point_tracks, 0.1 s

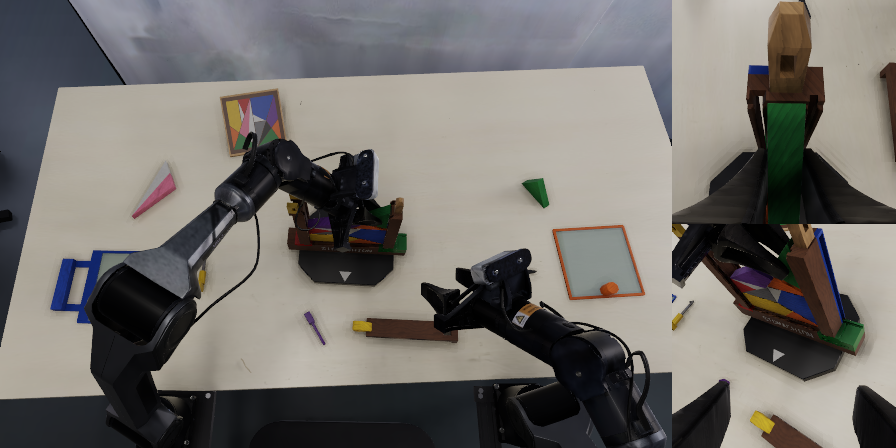R 165 89 698, -54 -27 80, 84 -26 48, 64. L 65 -15 794, 70 31 64, -6 93 -37, 16. Camera 907, -1 -37 -93
0: (514.0, 318.2, 0.602)
1: (425.5, 292.7, 0.678)
2: (466.1, 274.9, 0.718)
10: (323.4, 190.2, 0.717)
11: (373.7, 224.8, 0.787)
12: (374.4, 205.6, 0.801)

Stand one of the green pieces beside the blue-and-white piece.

0: (514.1, 318.1, 0.602)
1: (425.2, 292.7, 0.677)
2: (466.5, 274.7, 0.718)
10: (325.3, 189.6, 0.718)
11: (375.5, 219.7, 0.792)
12: (375.9, 208.9, 0.799)
